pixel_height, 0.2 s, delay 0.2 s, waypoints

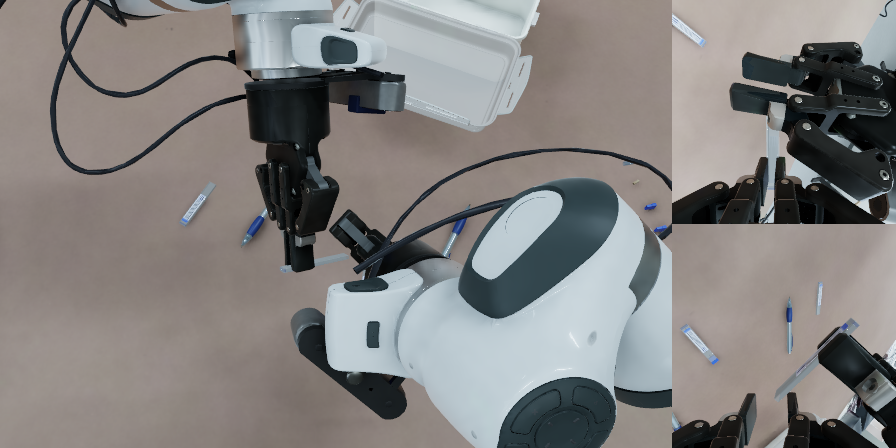R 32 636 286, -29 71 65, -67 -63 39, 29. L -28 603 253, 6 65 -75, 47 -68 -56, 10. Camera 799, 1 90 43, 100 -1 0

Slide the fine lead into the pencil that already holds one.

R359238163499501499499 L305252198498500512498
